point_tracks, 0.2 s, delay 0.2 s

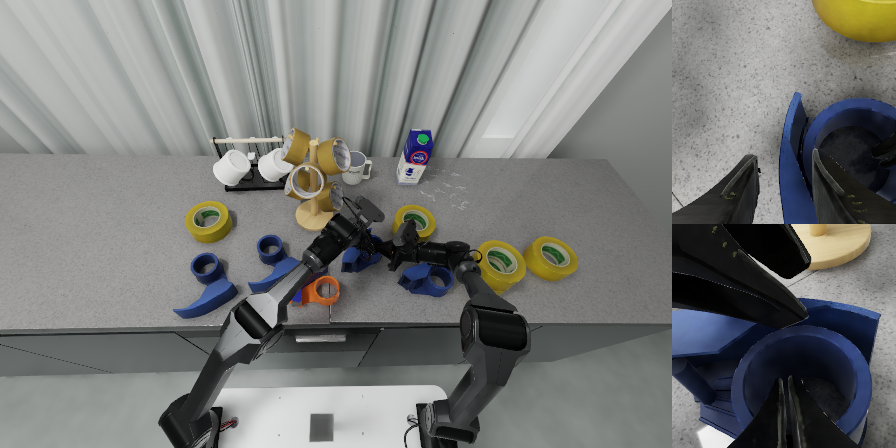R 121 69 843, -84 -8 54, 47 -60 65, 0. L 69 28 840, 27 4 96, 70 67 -23, 29. Camera 783, 4 -57 -82
0: (417.7, 252.8, 0.778)
1: (375.9, 249.6, 0.836)
2: (378.5, 245.2, 0.849)
10: (350.6, 233.1, 0.725)
11: (365.7, 239.2, 0.835)
12: (353.6, 227.8, 0.846)

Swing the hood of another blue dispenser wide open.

0: (416.2, 253.4, 0.789)
1: (375.5, 250.1, 0.850)
2: (378.2, 245.8, 0.863)
10: (350.0, 233.9, 0.733)
11: (364.4, 240.7, 0.843)
12: (352.2, 229.5, 0.854)
